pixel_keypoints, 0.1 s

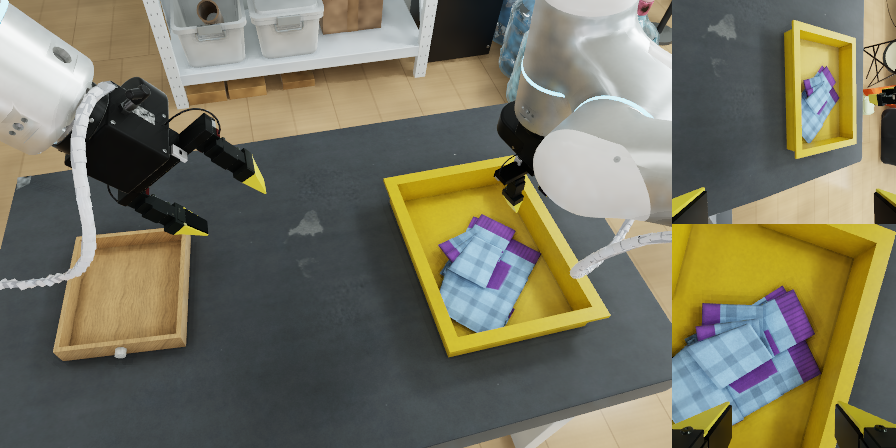R 311 -43 842, 6 53 85, 88 -43 20, 54. L -122 -22 582, 60 36 71, 77 -49 -40, 85. Camera 862, 0 -59 -81

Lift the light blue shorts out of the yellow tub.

R711413534677494530707464530 L299397500
